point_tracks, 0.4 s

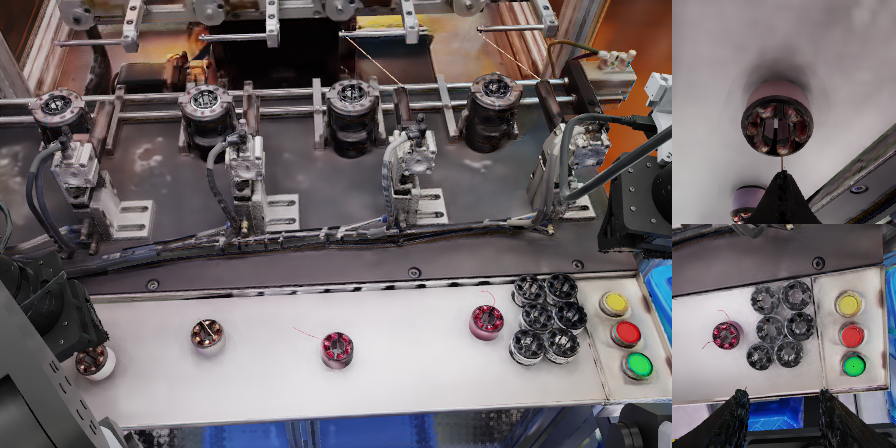R 256 16 538, -8 39 92, 99 16 3, 37. L -244 116 621, 26 44 86, -45 -73 51, 1. Camera 622, 0 -60 -80
0: (717.0, 180.5, 0.428)
1: (595.9, 237.1, 0.537)
2: (658.8, 247.1, 0.539)
10: (10.9, 298.2, 0.518)
11: (92.6, 329.9, 0.627)
12: (97.7, 347.0, 0.616)

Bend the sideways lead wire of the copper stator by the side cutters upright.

0: (716.9, 180.6, 0.428)
1: (595.5, 237.1, 0.537)
2: (659.1, 247.2, 0.539)
10: (-17.3, 327.8, 0.519)
11: (97.1, 337.9, 0.621)
12: (101.5, 354.6, 0.611)
